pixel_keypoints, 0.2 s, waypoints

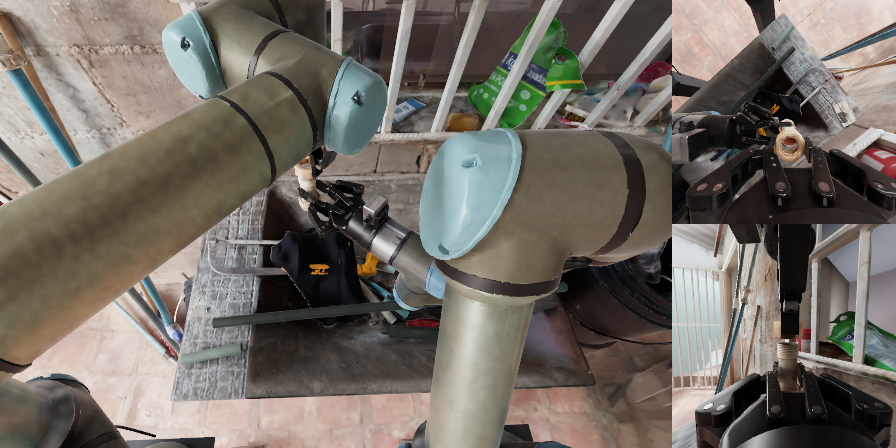R -51 -70 676, -78 -54 32, 63 -66 42, 32. L -54 -110 618, -2 53 85, -78 -53 32, 46. Camera 757, 1 -53 -85

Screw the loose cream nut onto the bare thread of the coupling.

R522496500471452510478443491 L466332506466405495476415516
